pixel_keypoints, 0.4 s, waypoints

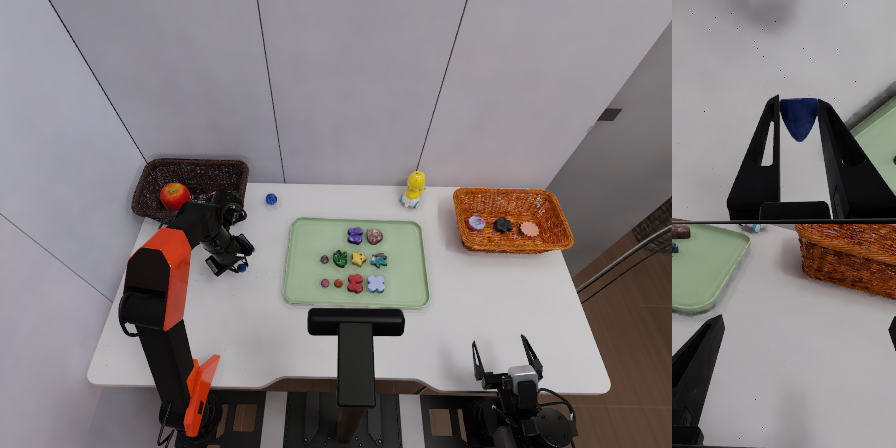R 341 248 775, -5 -79 61, 98 -15 -11, 94. L -239 108 933, 12 49 86, 76 -60 24, 21. Camera 900, 2 -56 -83

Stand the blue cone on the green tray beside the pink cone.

L430525546456568506451577509
